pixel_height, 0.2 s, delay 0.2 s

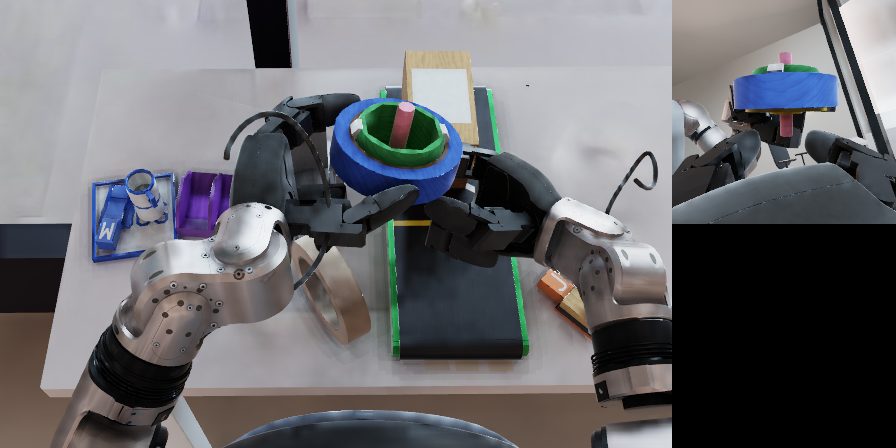R 71 512 334, -87 -45 -18, -32 24 92, 36, tips -12 54 128, -13 99 125, -47 34 57. L 29 453 338, 88 -27 39, -34 23 91, 91, tips 35 24 119, 36 130 126, 51 33 44. Camera 694, 0 86 51, 100 0 0

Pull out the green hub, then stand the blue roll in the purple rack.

R397186193501499500497t500499500i500499500 L374140242500500500458t500500500i500500500
